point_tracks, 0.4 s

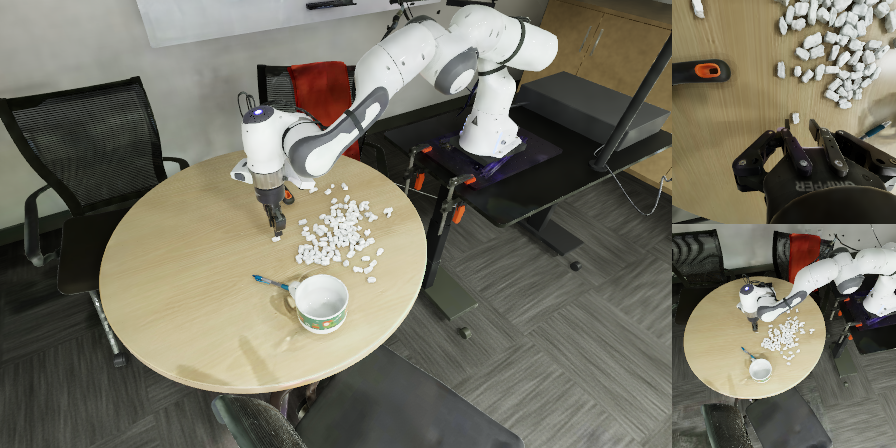R -168 10 1035, 0 72 70, 44 63 -64, 39. Camera 776, 1 -72 -69
0: (270.6, 194.5, 0.951)
1: (272.4, 221.1, 1.053)
2: (279.5, 234.4, 1.016)

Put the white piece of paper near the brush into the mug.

0: (269.8, 198.7, 0.961)
1: (270.8, 225.1, 1.063)
2: (278.8, 238.1, 1.025)
